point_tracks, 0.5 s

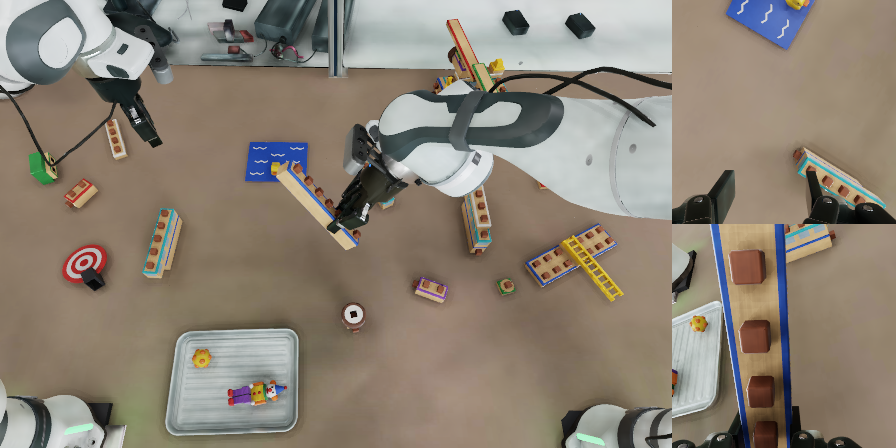R -3 -6 825, -63 54 55, 7 -67 74, 32. L -366 -182 819, 6 47 88, 49 75 -44, 54. Camera 904, 1 -45 -89
0: (376.0, 185.3, 0.759)
1: (333.7, 229.9, 0.806)
2: (335.6, 212.6, 0.844)
10: (119.6, 85.8, 0.714)
11: (157.0, 144.6, 0.803)
12: (145.9, 120.0, 0.835)

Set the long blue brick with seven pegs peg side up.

0: (323.5, 207.2, 0.757)
1: (315.0, 244.8, 0.850)
2: (316.1, 236.5, 0.862)
10: (109.6, 89.7, 0.720)
11: (143.4, 147.7, 0.812)
12: (133.8, 121.4, 0.842)
